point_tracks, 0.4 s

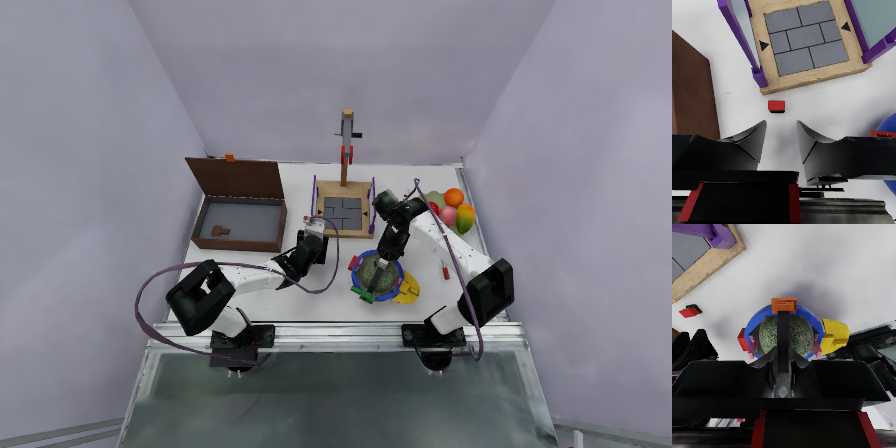R 162 100 890, 2 38 92, 89 41 -19, 18. L -72 81 991, 22 -43 88, 96 23 -13, 51. Camera 973, 2 -50 -87
0: (392.8, 243.3, 0.779)
1: (381.1, 252.7, 0.893)
2: (391.9, 257.8, 0.886)
10: (305.3, 265.4, 0.886)
11: (325.5, 249.0, 0.987)
12: (306.5, 244.2, 0.996)

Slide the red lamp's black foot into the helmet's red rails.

0: (392.8, 243.4, 0.779)
1: (383.6, 253.9, 0.891)
2: (389.4, 256.6, 0.888)
10: (304.5, 264.1, 0.895)
11: (324.4, 248.0, 0.996)
12: (305.4, 243.0, 1.004)
